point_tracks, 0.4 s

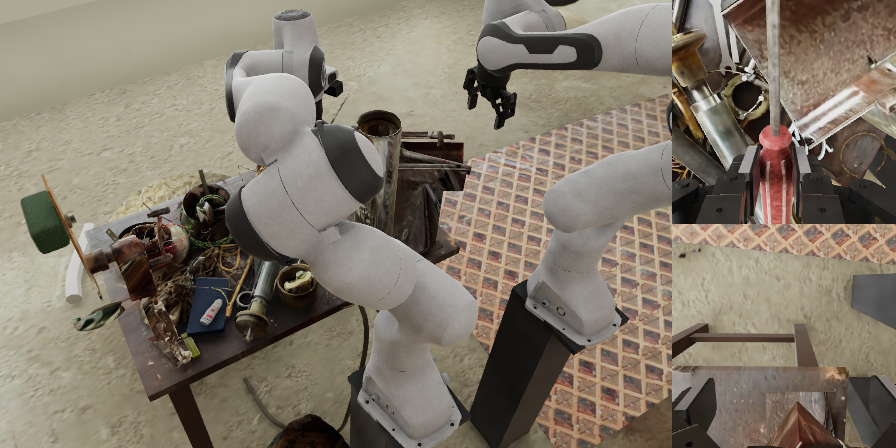R 350 -254 1388, 3 67 74, 52 62 -58, 85. L -56 -160 1324, 7 69 72, 81 38 -45, 18. Camera 1150, -1 -68 -73
0: (493.6, 72.1, 1.299)
1: (470.2, 104.7, 1.418)
2: (500.1, 127.7, 1.357)
10: (304.9, 108.4, 1.237)
11: (317.6, 155.6, 1.315)
12: (304.2, 150.1, 1.332)

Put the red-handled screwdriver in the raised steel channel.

0: (493.6, 72.1, 1.299)
1: (470.2, 104.8, 1.418)
2: (500.2, 127.8, 1.357)
10: (332.1, 90.2, 1.231)
11: (331.4, 139.1, 1.310)
12: (328.0, 133.9, 1.323)
